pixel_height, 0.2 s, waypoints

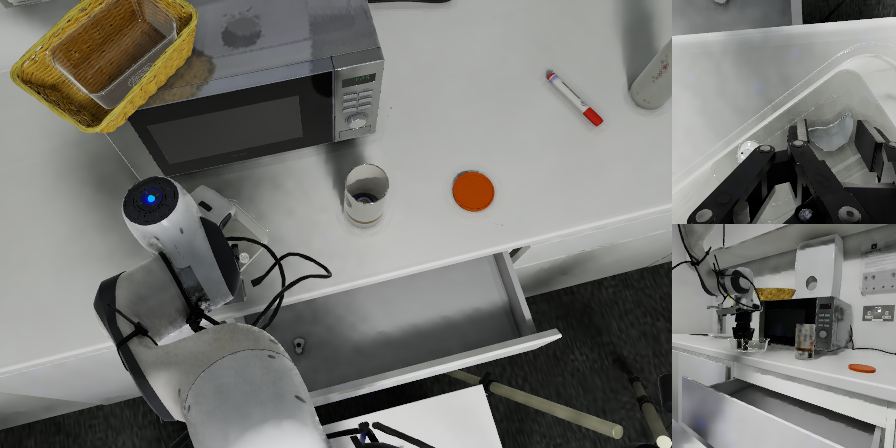R -220 1036 263, 1 100 -2, -99 0 -16, 41. Camera 1050, 0 95 32, 100 0 0

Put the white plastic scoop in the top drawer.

R210269012502501501501
